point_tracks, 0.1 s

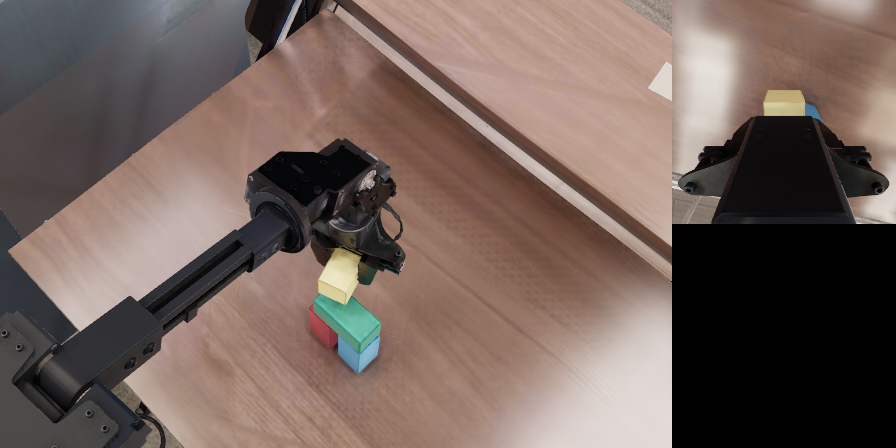R 11 32 770, 1 45 89, 89 40 -21, 28. Camera 829, 0 -45 -89
0: (349.0, 195.3, 0.663)
1: (324.6, 249.0, 0.775)
2: (373.0, 271.2, 0.765)

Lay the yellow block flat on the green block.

0: (349.8, 215.1, 0.653)
1: (330.1, 269.0, 0.765)
2: (368.4, 286.9, 0.756)
